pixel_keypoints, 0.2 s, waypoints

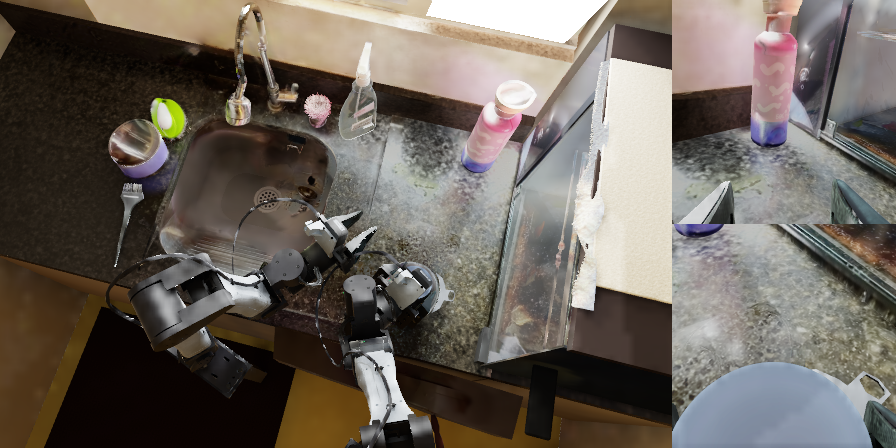R 163 116 1041, 67 -43 60, 67 70 -24, 79. L 54 -1 999, 79 -59 16, 60 70 -39, 42. Camera 1118, 0 -33 -94

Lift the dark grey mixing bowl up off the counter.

R553611488570542493601591500 L479555500538517500517481501
